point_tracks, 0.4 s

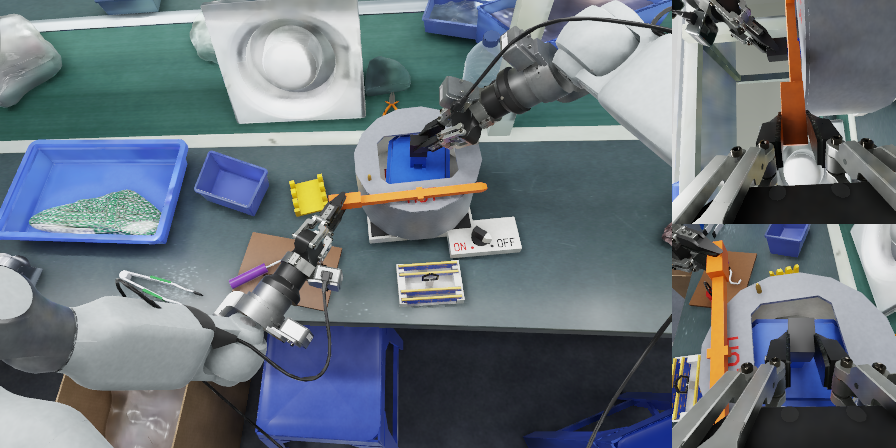R 143 -137 804, -61 29 74, 10 -89 43, 22. L 9 -39 799, 53 -79 31, 13 44 89, 20. Camera 850, -12 -44 -89
0: (477.7, 111.4, 0.716)
1: (419.0, 154.3, 0.795)
2: (419.6, 134.1, 0.814)
10: (302.5, 258.6, 0.761)
11: (343.0, 206.8, 0.817)
12: (340.1, 195.5, 0.781)

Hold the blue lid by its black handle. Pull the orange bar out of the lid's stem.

0: (477.1, 102.5, 0.722)
1: (420.3, 146.6, 0.800)
2: (418.8, 137.1, 0.809)
10: (303.2, 259.6, 0.763)
11: (343.7, 210.9, 0.829)
12: (339.3, 192.9, 0.773)
